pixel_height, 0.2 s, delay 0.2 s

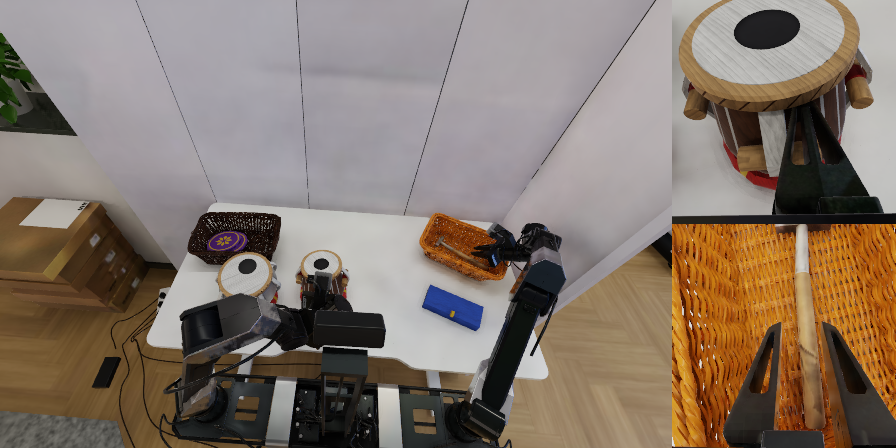R 510 839 603, -56 65 51, 68 1 73, 27. L -11 759 416, 11 42 90, 99 1 -13, 0. Camera 928, 2 76 65, 100 -2 0

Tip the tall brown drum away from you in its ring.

R459245128494511498489 L326275181501498498500
